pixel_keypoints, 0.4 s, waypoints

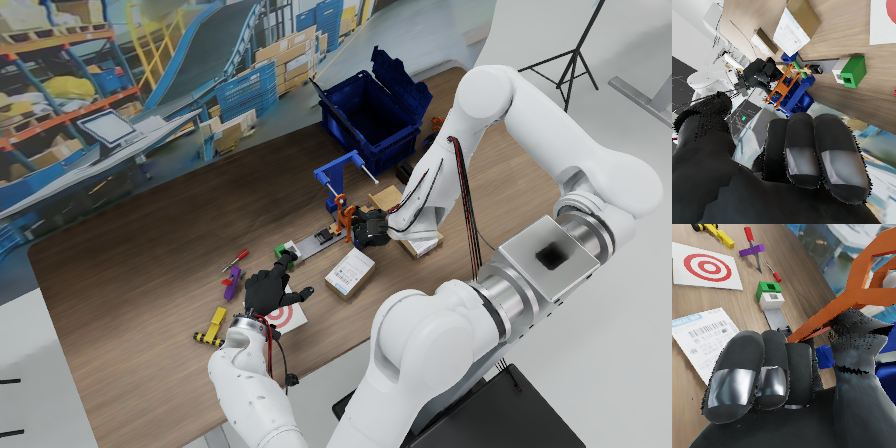R 21 -15 1240, -89 -40 23, 5 -57 -82, 25, tips -12 -120 191, -10 -164 191, -19 -128 102, 4 -122 105, 16 -120 95. L -86 122 1068, 84 -19 51, -43 -81 41, 67, tips -39 94 196, -38 180 201, -21 118 118, -1 114 120, 10 115 110. Camera 1187, 0 -53 -85

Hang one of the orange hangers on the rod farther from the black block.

R546513505505491501505480509i500500500 L413601500455554501471607499t500500500i500500500
